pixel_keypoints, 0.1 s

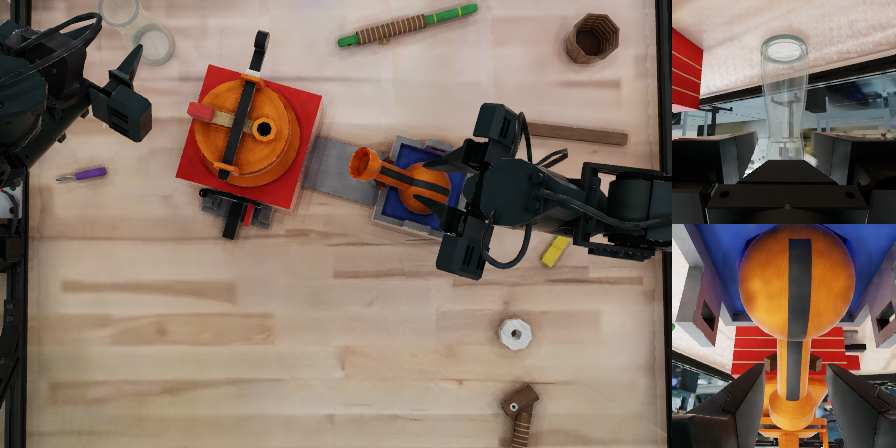R 106 -48 753, -69 -19 70, -29 96 -2, 33. L -261 -214 765, 44 -75 50, -87 -50 1, 52. Camera 865, -1 -4 -100

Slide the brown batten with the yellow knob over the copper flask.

R690459474607406484592464480 L215331500253207500309254500
